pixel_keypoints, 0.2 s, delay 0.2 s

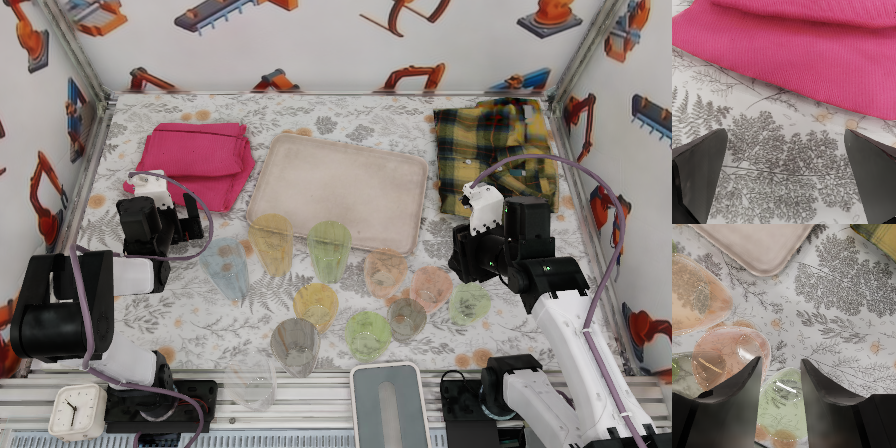R 229 63 909, -36 -17 92, 90 -33 30, 31. L -352 -14 1057, -12 -54 83, 99 -12 7, 95. Camera 960, 1 -49 -87

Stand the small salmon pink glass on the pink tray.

R666582480609566480628550481
